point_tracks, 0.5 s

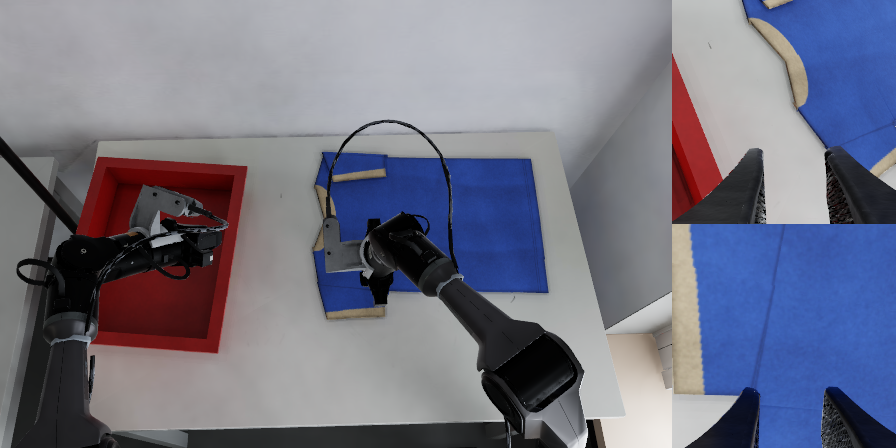R 63 84 1006, -8 32 94, -6 -95 32, 28. L -197 20 881, 57 -16 81, 81 26 -52, 27. Camera 1035, 0 -42 -91
0: (382.4, 253.1, 0.893)
1: (373.0, 285.1, 0.998)
2: (370.8, 258.7, 1.014)
10: (142.5, 252.6, 0.784)
11: (218.9, 241.1, 0.868)
12: (197.4, 232.7, 0.893)

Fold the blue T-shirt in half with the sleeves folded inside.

0: (374.1, 274.1, 0.901)
1: (371.7, 310.8, 0.999)
2: (368.9, 284.8, 1.019)
10: (138.0, 262.7, 0.792)
11: (218.2, 243.4, 0.863)
12: (199.4, 240.2, 0.894)
